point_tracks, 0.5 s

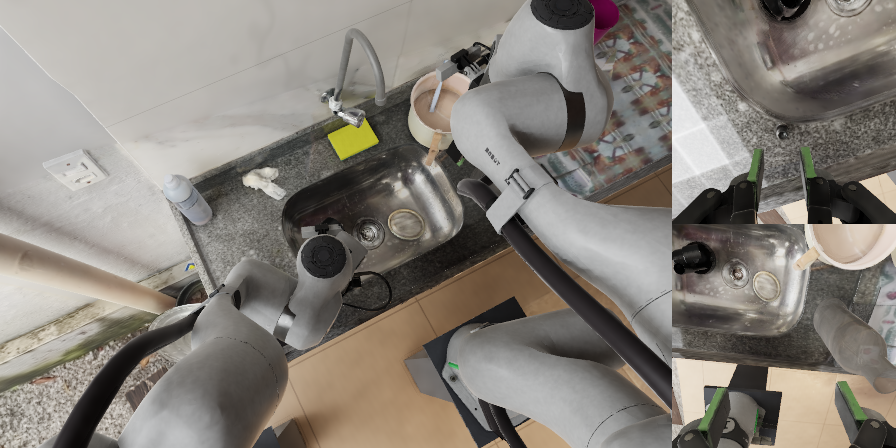R 252 -139 857, 0 30 96, 80 -57 18, 91. L -18 146 1039, 0 29 96, 99 -11 4, 36. Camera 1104, 0 -28 -96
0: (498.4, 111.4, 0.742)
1: (453.4, 163.3, 0.847)
2: (499.5, 129.6, 0.867)
10: (326.8, 281.9, 0.924)
11: (340.4, 289.8, 1.040)
12: (314.9, 292.8, 1.038)

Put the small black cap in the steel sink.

0: (498.4, 111.4, 0.742)
1: (453.3, 163.3, 0.847)
2: (499.6, 129.6, 0.867)
10: (327.3, 284.0, 0.952)
11: (340.5, 291.5, 1.068)
12: (315.5, 294.5, 1.066)
